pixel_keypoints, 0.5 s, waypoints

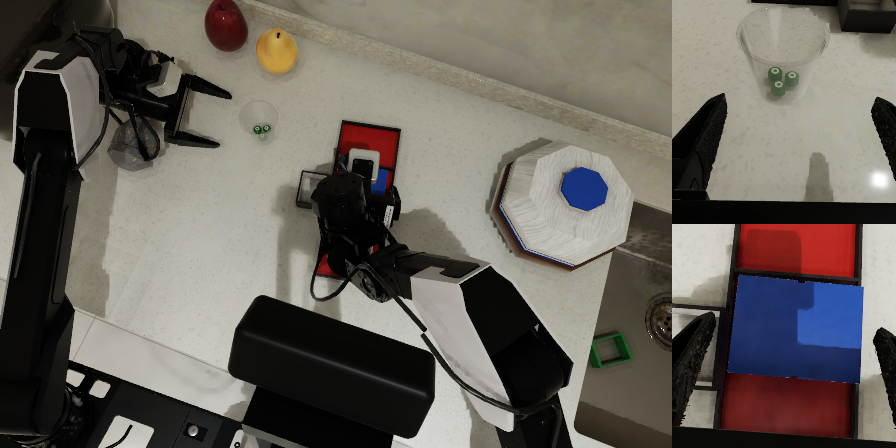R 41 -58 778, 12 -53 84, 98 17 -4, 97. L -194 -175 806, 94 22 27, -14 95 -29, 87. Camera 781, 1 -28 -96

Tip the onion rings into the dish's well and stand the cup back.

R518503498501438498550451499 L311314500379390499392302501
